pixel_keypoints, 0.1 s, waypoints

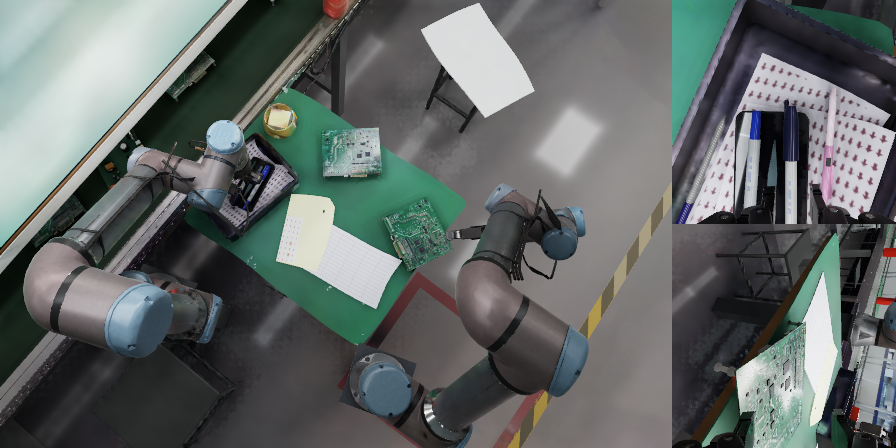R 309 29 1424, -90 11 42, -42 1 -91, 58. L -255 -126 1451, -4 20 98, -91 -42 4, 28. Camera 1467, 1 -21 -98

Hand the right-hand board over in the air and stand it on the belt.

R660509515616515505613516526 L401411499399425499415436499
